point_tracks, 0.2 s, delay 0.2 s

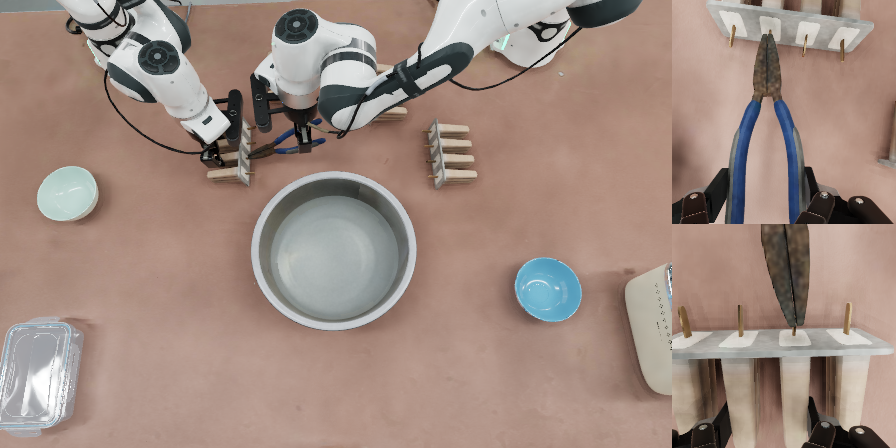R -281 -175 1137, 8 33 94, 2 94 -34, 61. L -79 -200 1068, -6 32 95, -16 -94 31, 65. Camera 1042, -3 -32 -95
0: (203.7, 126.3, 1.024)
1: (221.8, 137.8, 1.150)
2: (219.8, 167.3, 1.123)
10: (301.0, 107.4, 0.955)
11: (299.2, 120.4, 1.081)
12: (304.2, 153.1, 1.055)

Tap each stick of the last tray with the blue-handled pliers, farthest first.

0: (204.4, 126.2, 1.027)
1: (222.0, 144.6, 1.147)
2: (221.0, 159.5, 1.134)
10: (302.3, 107.0, 0.955)
11: (301.0, 122.5, 1.080)
12: (305.3, 150.8, 1.057)
